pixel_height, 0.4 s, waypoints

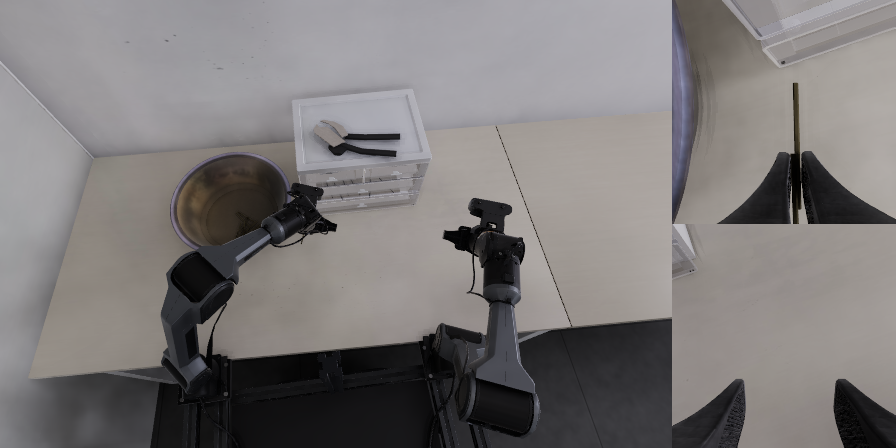R 313 792 365, 14 86 49, 97 -2 -25, 50. L -99 886 456, -7 93 35, 98 14 -17, 6. Camera 988, -2 89 46, 100 2 0

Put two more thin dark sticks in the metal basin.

R475239196500500500501 L282213156494497493494
